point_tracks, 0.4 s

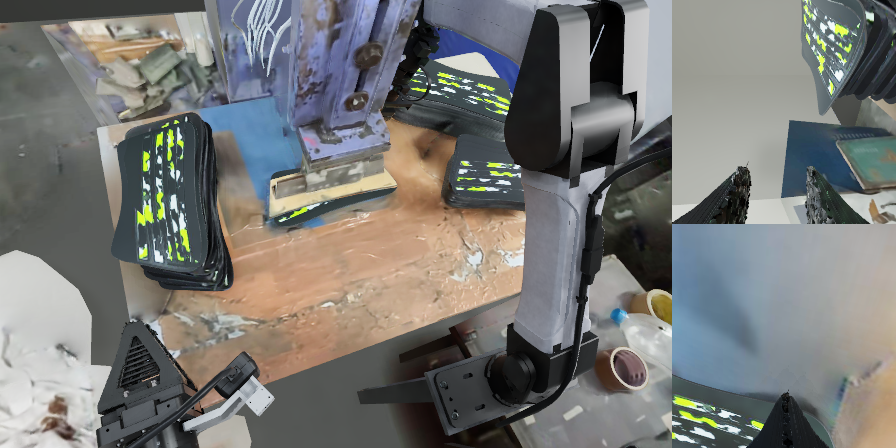R 31 -161 676, -44 52 74, 80 -16 58, 0. L -189 111 390, -39 -82 43, -10 50 86, 29. Camera 574, 14 -41 -90
0: (393.0, 71.7, 0.588)
1: (349.7, 128.5, 0.670)
2: (358.9, 128.3, 0.682)
10: (166.6, 472.5, 0.338)
11: (148.9, 344.8, 0.411)
12: (132.4, 332.0, 0.368)

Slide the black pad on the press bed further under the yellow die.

0: (393.5, 71.2, 0.588)
1: (350.7, 128.0, 0.671)
2: (359.9, 127.7, 0.683)
10: (166.8, 472.5, 0.339)
11: (149.0, 344.9, 0.411)
12: (132.4, 332.0, 0.368)
